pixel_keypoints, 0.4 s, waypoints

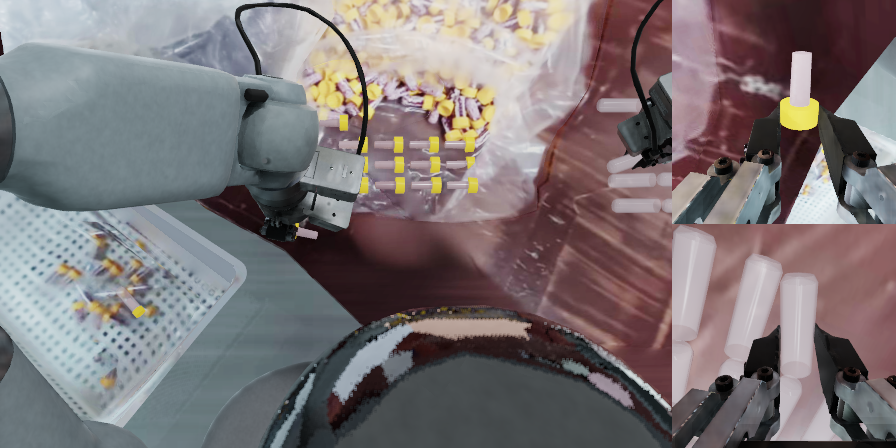R 431 -94 830, 0 30 95, -35 -89 29, 20. L -61 8 798, 0 31 95, -22 93 -30, 22. Camera 1233, 0 -29 -96

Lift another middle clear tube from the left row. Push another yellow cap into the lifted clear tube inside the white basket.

R830338428775392449768373438 L452438433458484453464464442
